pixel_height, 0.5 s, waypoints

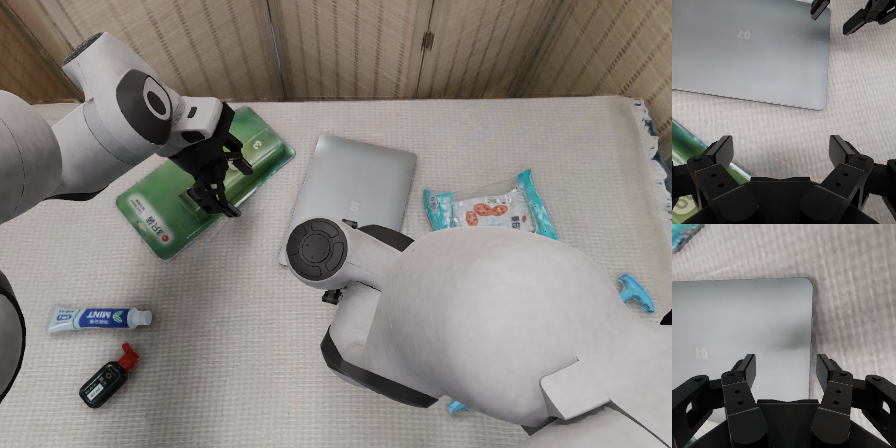R -10 793 277, 8 96 28, -25 29 -92, 54. L -191 739 395, 45 88 -17, -15 -12 -98, 85. Camera 863, -3 91 41, 100 3 0

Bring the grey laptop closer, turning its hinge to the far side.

R343265062500500501499 L338139115487506493501
